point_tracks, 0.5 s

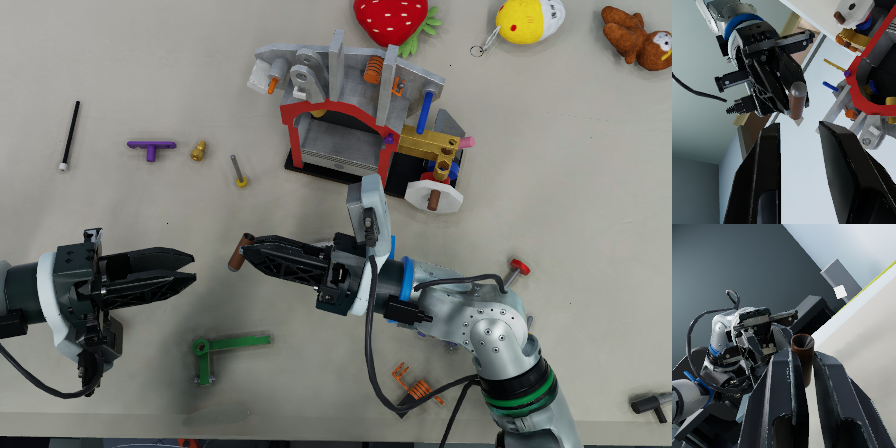R -71 23 494, -96 -27 -5, 7 -44 89, 12. L -133 39 486, 97 -15 21, -26 -58 77, 21. Camera 663, 0 -36 -93
0: (386.3, 286.2, 0.501)
1: (250.7, 259.4, 0.480)
2: (257.9, 241.9, 0.508)
10: (29.9, 295.1, 0.461)
11: (179.7, 254.8, 0.502)
12: (182.1, 285.8, 0.470)

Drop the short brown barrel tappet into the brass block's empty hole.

0: (454.1, 283.0, 0.495)
1: (327.9, 233.2, 0.516)
2: (337.2, 222.3, 0.531)
10: (40.6, 284.8, 0.472)
11: (188.2, 248.1, 0.516)
12: (185.9, 273.6, 0.465)
